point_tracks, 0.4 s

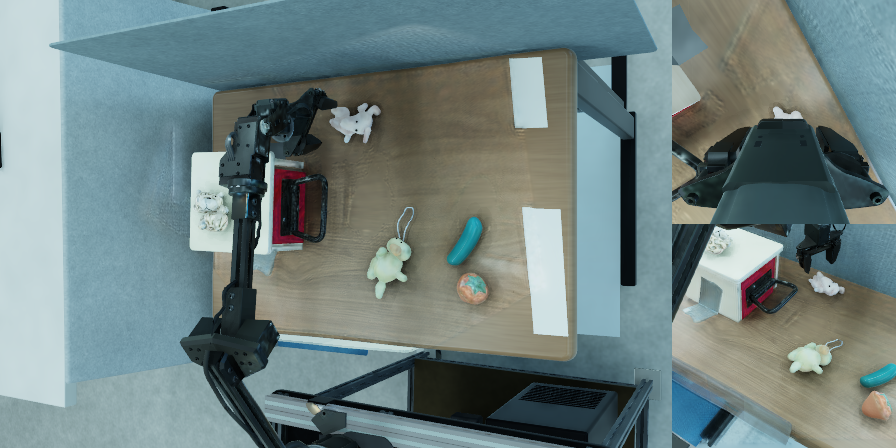R -24 -145 993, 49 -17 85, 38 -84 -39, 52. Camera 913, -50 0 -87
0: (270.8, 126.1, 0.891)
1: (309.9, 143.8, 1.007)
2: (328.8, 98.4, 0.979)

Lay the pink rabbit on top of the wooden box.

0: (286.2, 121.9, 0.916)
1: (322.9, 139.3, 1.033)
2: (341.4, 94.9, 1.004)
